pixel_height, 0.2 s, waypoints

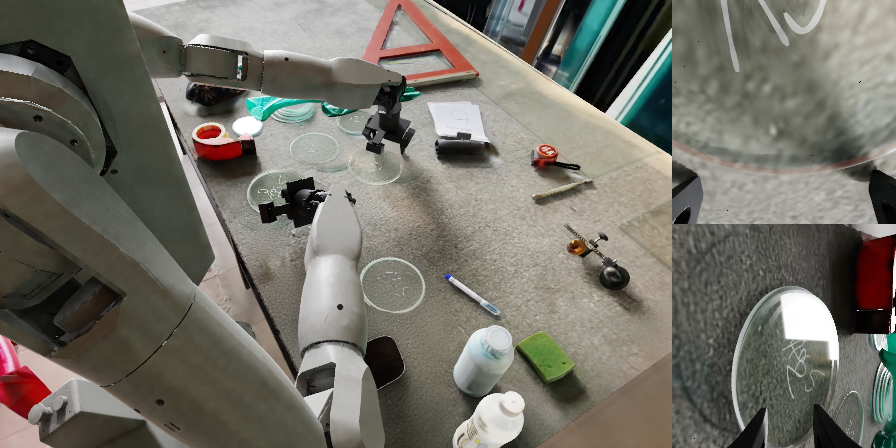R -115 733 706, -54 57 62, -17 -79 58, 24. L 154 792 983, 8 98 16, -89 -1 46, 89. Camera 804, 0 76 65, 100 0 0

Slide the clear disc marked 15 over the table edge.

R288198086499500499501 L387147009499500500501
